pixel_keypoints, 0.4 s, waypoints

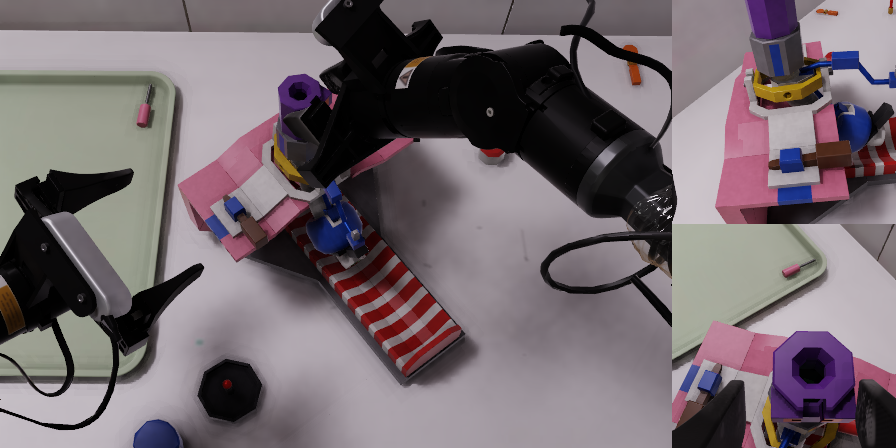R -13 -101 735, -57 -7 82, 57 -75 33, 46. L -153 3 739, 72 -41 56, 60 77 -20, 98. Camera 864, -1 -43 -90

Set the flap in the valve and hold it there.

R636272515523325522574243520 L190602500361590499280422501
